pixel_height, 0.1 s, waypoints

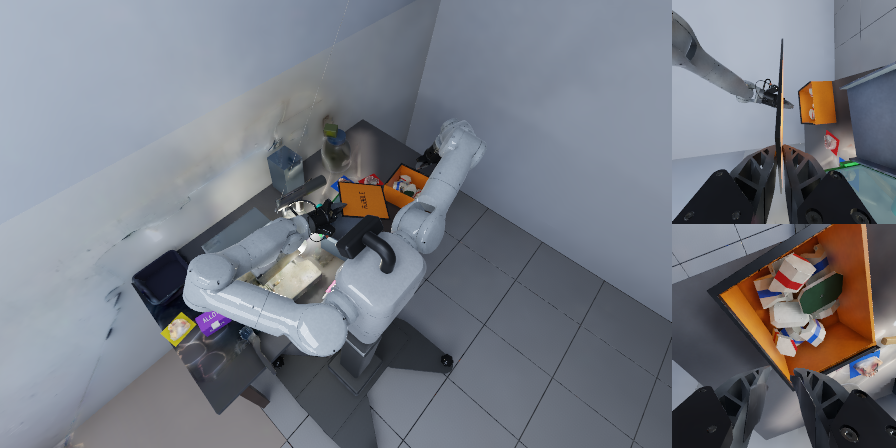R 397 1099 1058, -29 94 19, -88 -19 -44, 26. L 40 945 712, 75 22 63, -19 97 -12, 3. Camera 1260, 1 83 56, 100 -1 0

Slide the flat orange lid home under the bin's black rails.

R421164210489543511501 L354202291506498501497
